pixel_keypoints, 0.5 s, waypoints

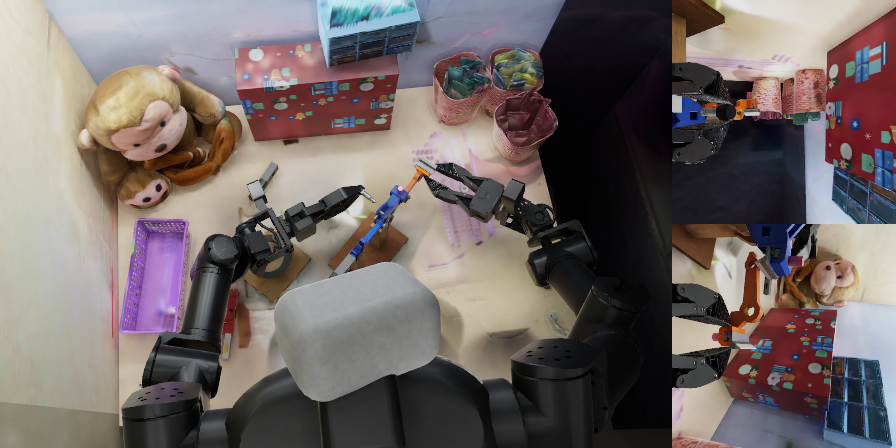R 216 -114 1265, -81 -46 37, 54 -83 15, 25. L 43 -69 1228, 86 -48 17, 1 -32 -95, 20. Camera 1266, -2 -35 -93

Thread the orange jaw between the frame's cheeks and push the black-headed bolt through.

R642460500592431502597420499 L472491500519449507519454492
